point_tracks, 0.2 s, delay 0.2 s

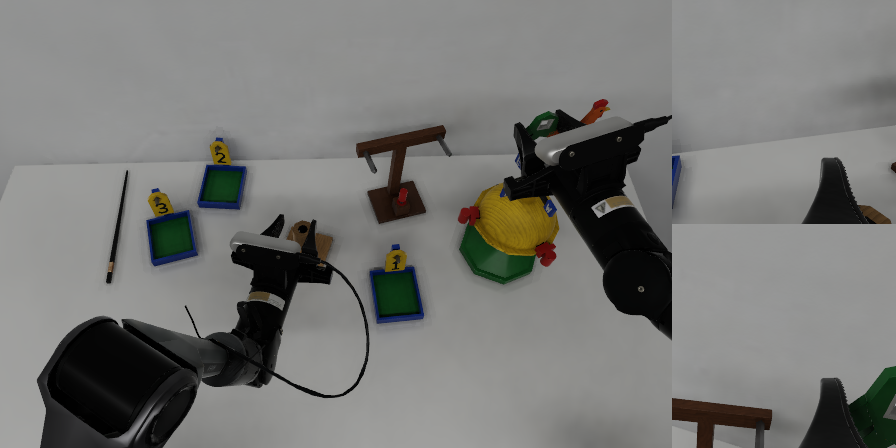R 243 -114 599, -22 -76 61, 95 -30 -4, 43. L -60 4 758, 23 -76 61, 97 20 -12, 44. Camera 782, 0 -52 -86
0: (594.5, 202.5, 0.526)
1: (515.4, 135.9, 0.600)
2: (566.5, 119.4, 0.598)
10: (271.3, 293.9, 0.685)
11: (316.8, 230.8, 0.755)
12: (275.9, 222.2, 0.762)

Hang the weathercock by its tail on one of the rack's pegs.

0: (588.9, 198.5, 0.526)
1: (512.2, 130.3, 0.597)
2: (559.3, 116.4, 0.597)
10: (271.3, 293.7, 0.685)
11: (316.9, 230.7, 0.755)
12: (275.7, 222.0, 0.762)
